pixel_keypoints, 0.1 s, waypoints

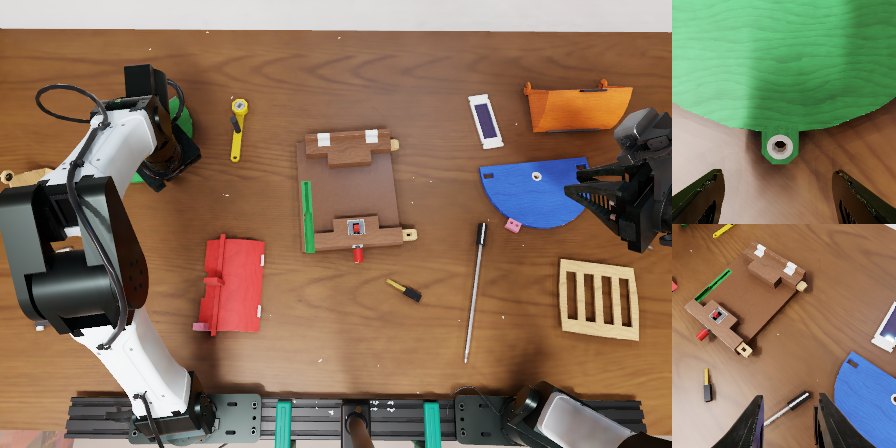R 294 -45 541, -59 -27 76, 70 -63 32, 23. L -299 -102 827, -18 13 98, 73 -65 22, 51. Camera 786, 0 -32 -95

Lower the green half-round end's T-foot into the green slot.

R839524569718493539733464539 L324387498355396499321435498
